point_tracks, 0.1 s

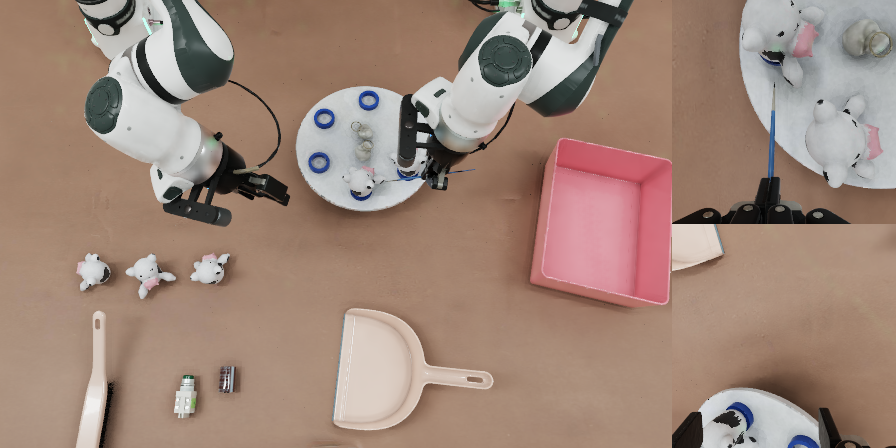R -121 -49 895, 47 29 83, -83 -17 53, 78. L 180 -96 956, -11 33 94, 9 -94 34, 3. Camera 1047, -2 -34 -94
0: (226.5, 172.4, 0.795)
1: (290.5, 201.4, 0.870)
2: (249.9, 193.7, 0.921)
10: (447.8, 145.5, 0.844)
11: (428.3, 169.5, 0.960)
12: (427.9, 180.4, 0.953)

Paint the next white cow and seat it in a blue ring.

0: (227.0, 175.8, 0.795)
1: (292.1, 203.9, 0.867)
2: (252.0, 196.0, 0.920)
10: (447.8, 145.6, 0.844)
11: (428.4, 170.2, 0.960)
12: (428.1, 179.5, 0.953)
